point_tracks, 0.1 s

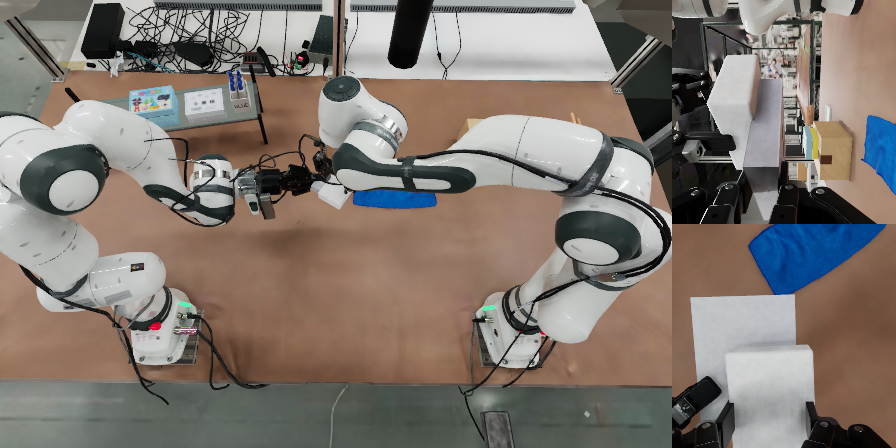R 4 -103 984, -2 41 91, 83 51 -21, 59. L -44 -127 1034, 100 -6 5, -3 41 91, 25. Camera 1159, 2 -40 -91
0: (338.6, 161.0, 0.874)
1: (325.4, 179.1, 0.992)
2: (349.6, 193.3, 0.975)
10: (278.4, 181.7, 1.027)
11: (320.7, 183.6, 1.054)
12: (320.5, 175.5, 1.013)

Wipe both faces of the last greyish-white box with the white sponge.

0: (337.2, 166.0, 0.871)
1: (330.3, 186.7, 0.985)
2: (342.7, 193.9, 0.976)
10: (278.1, 181.1, 1.027)
11: (320.3, 180.7, 1.043)
12: (320.2, 177.0, 1.024)
